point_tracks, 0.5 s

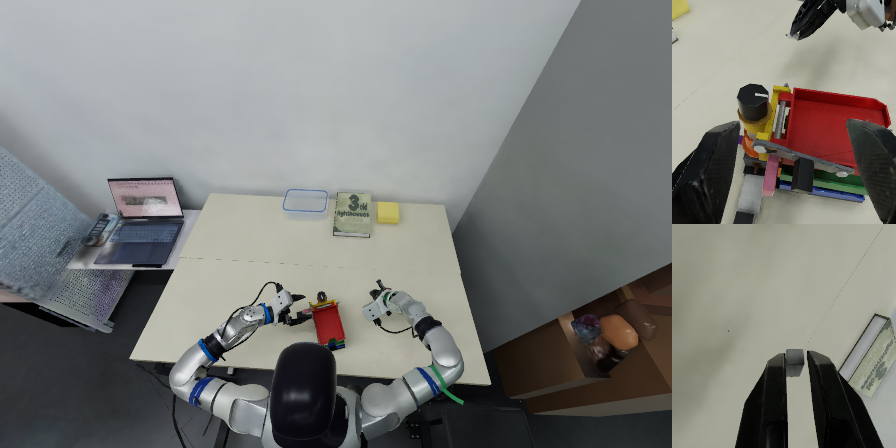R 128 244 962, -35 9 93, -52 -85 -11, 9. L -94 257 864, 85 -5 52, 40 71 -59, 59. Camera 1021, -2 -62 -79
0: (391.7, 300.1, 0.850)
1: (375.2, 297.9, 0.964)
2: (371.0, 291.0, 0.960)
10: (267.8, 315.1, 0.801)
11: (310.1, 318.3, 0.840)
12: (301.6, 295.9, 0.887)

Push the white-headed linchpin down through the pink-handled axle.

0: (386.8, 306.0, 0.826)
1: (364.6, 298.8, 0.933)
2: (363.9, 293.0, 0.931)
10: (265.3, 316.6, 0.802)
11: (308.0, 319.1, 0.839)
12: (299.6, 296.1, 0.885)
